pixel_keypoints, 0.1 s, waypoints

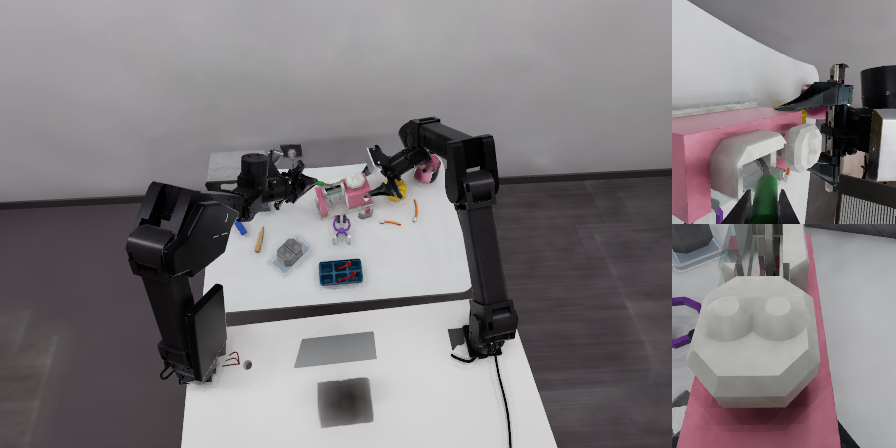R 82 -107 1030, -79 47 39, -29 -85 44, 60. L -60 -106 946, 72 -23 65, 47 -53 -71, 12. Camera 931, -2 -46 -89

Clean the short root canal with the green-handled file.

R567410504533452516529435498 L435448489478431485475438477
